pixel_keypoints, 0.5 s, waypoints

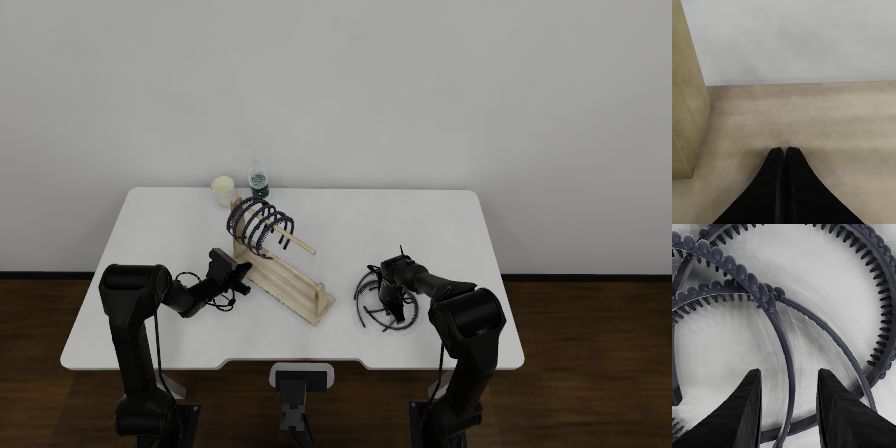R 139 225 1004, -1 58 81, 30 78 -56, 28. L -260 125 1077, 52 -32 79, 80 50 -33, 0. Camera 982, 2 -57 -82

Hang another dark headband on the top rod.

R556597505546612506554639502 L379595503414571505409566505
